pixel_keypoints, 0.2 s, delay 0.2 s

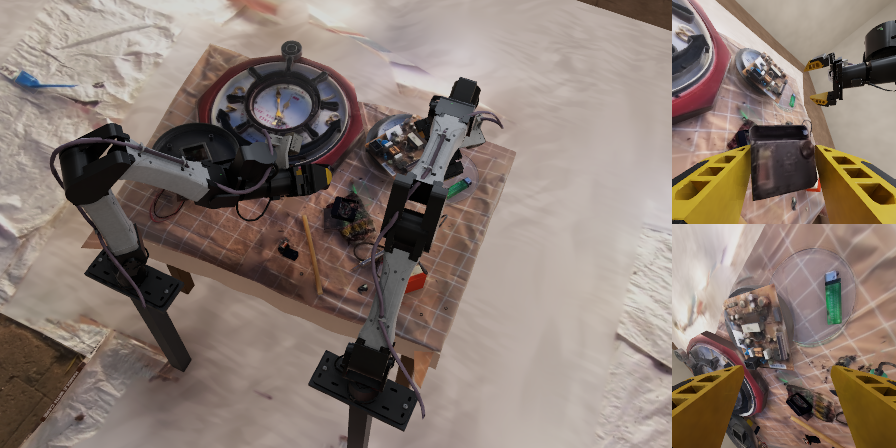R 221 -161 1461, -7 17 98, 36 92 -13, 87. L -37 -101 1391, 82 -15 55, 55 0 -83, 58. Camera 1281, 0 -54 -84

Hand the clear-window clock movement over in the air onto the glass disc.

R589362447548332431544411433 L445395518501367490499377470
